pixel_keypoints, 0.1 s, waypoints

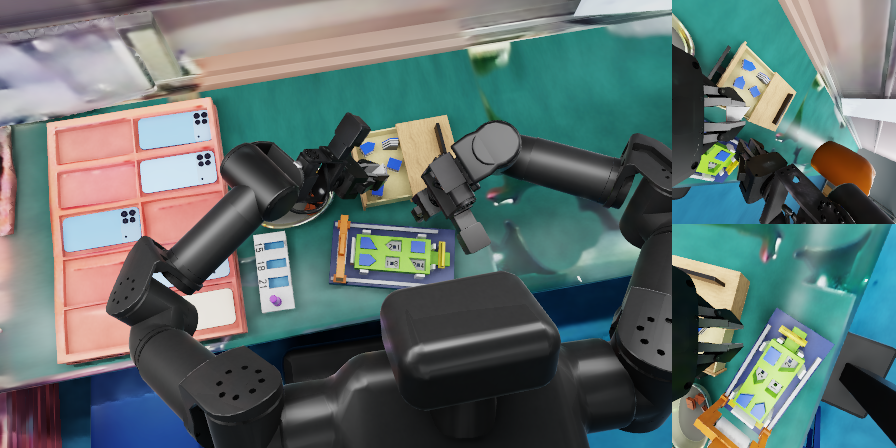R 191 -25 1126, -8 24 97, -87 45 -18, 23. L 83 -101 1073, 69 -8 72, 56 69 -46, 25. Camera 1175, 0 -26 -97

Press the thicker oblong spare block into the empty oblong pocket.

R591417517583433517568455513 L478438471532431460522420460
